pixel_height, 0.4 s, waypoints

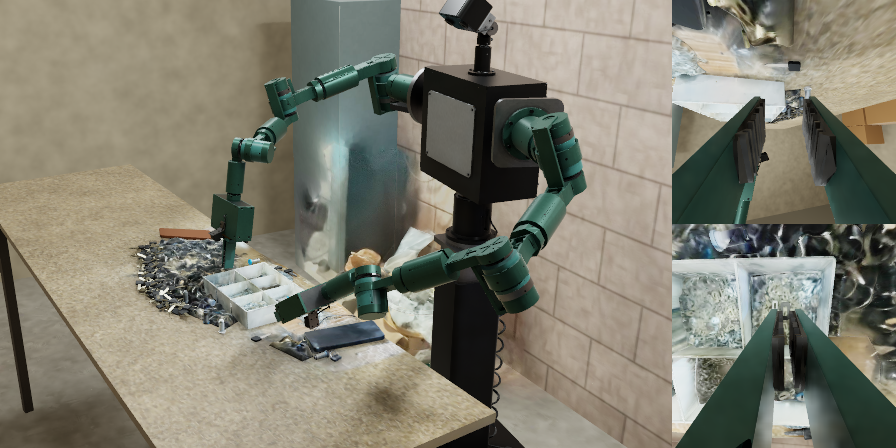R -278 771 1824, -12 99 -12, -54 4 84, 5. L -112 768 1529, -59 58 57, -71 -2 -71, 25. Camera 862, 0 34 94, 100 0 0

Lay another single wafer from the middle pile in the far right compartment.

R228269076501502498498 L285313094501500500500
